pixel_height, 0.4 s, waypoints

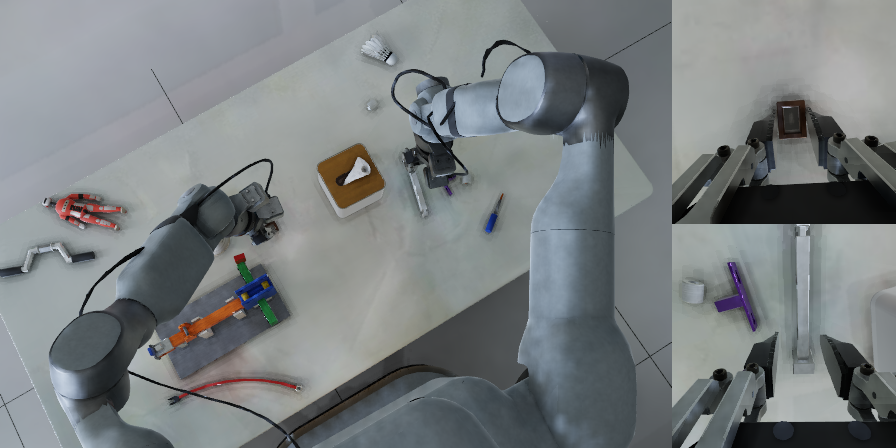R 180 1293 448, -2 100 5, -97 0 -23, 37. L -144 1350 332, 25 96 14, 47 0 -88, 23. Camera 1365, 0 97 24, 100 0 0

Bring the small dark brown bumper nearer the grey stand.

R420169072500500500499 L270228015500500500515
